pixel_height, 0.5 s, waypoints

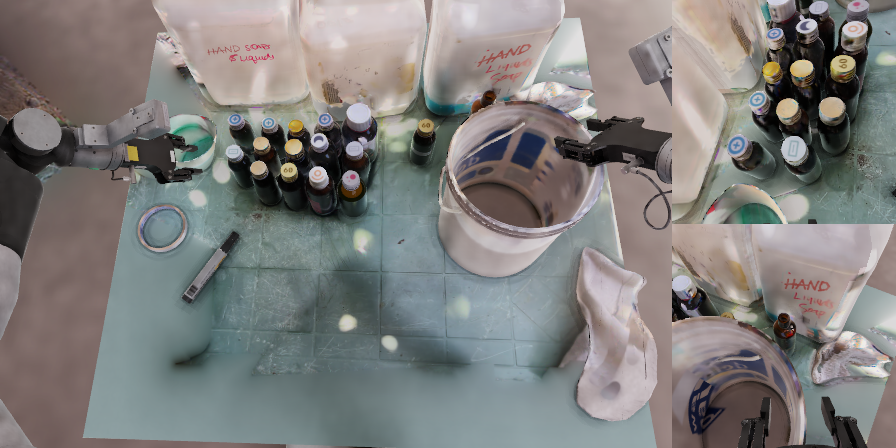R 291 622 353, -37 70 61, 88 4 48, 48. L -316 762 412, 55 78 28, 18 22 -96, 36. Camera 853, -7 94 35, 100 8 0

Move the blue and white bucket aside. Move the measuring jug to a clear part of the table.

R577142211500500500456 L195164069499500501464
